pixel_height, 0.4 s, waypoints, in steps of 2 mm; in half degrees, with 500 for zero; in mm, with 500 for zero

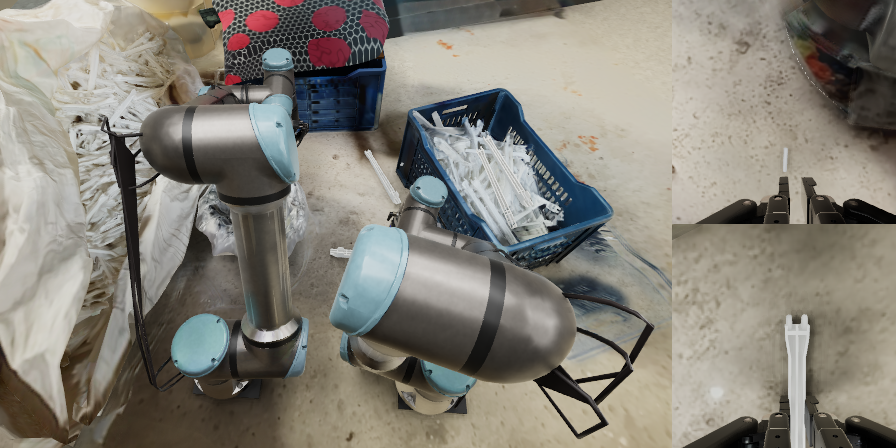R 149 930 469, -16 99 1, -7 0 -100, 15. L -145 879 830, -1 100 2, -100 0 -7, 14. Camera 953, 0 85 52, 100 0 0

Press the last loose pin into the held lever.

R388254011500500500485 L293148027501504500501
